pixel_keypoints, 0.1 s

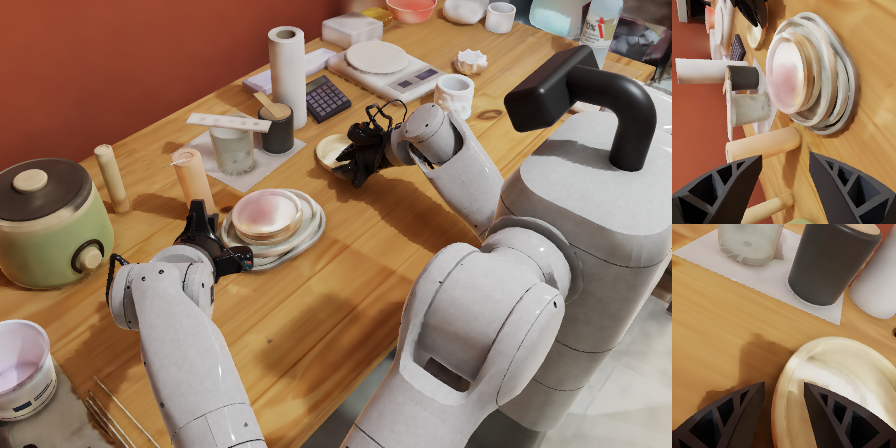R 10 -119 1277, -69 13 71, 32 -82 46, 28. L -189 21 939, 1 -23 97, -1 97 23, 44. Camera 810, 1 -73 -69

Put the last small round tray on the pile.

R547399503501433502509402504 L359555500378553501377488499
